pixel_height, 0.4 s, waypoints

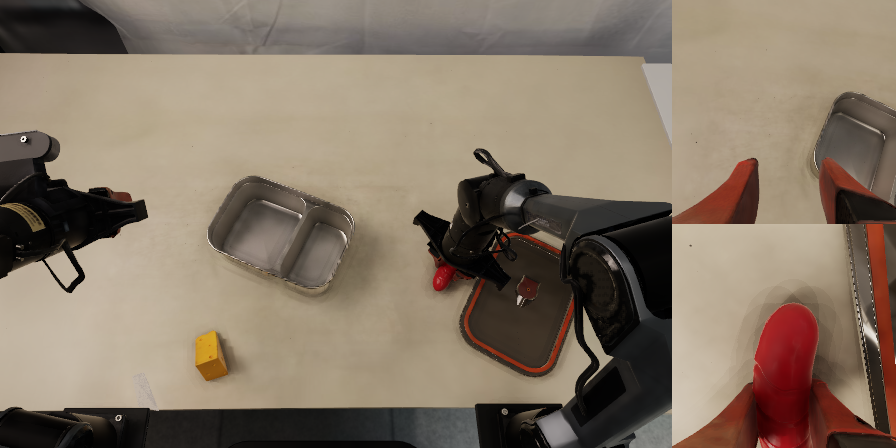R 188 717 280, 1 100 -2, 72 -2 -69, 26. L -271 488 269, 12 76 64, 98 -17 3, 33. Camera 738, 0 90 45, 100 0 0

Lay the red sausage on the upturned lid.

R451264026501501501474 L107204250500500500502
